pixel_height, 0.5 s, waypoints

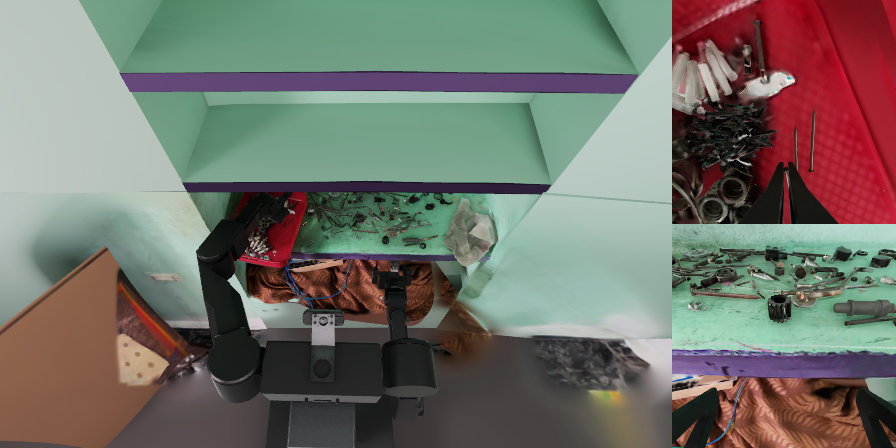R 203 1245 608, 1 34 94, 100 0 -1, 99. L -228 1223 815, 17 96 22, 79 0 -61, 3. Camera 1258, 0 84 54, 100 0 0

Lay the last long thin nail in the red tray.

R390266012500500500501 L283221022499501500511
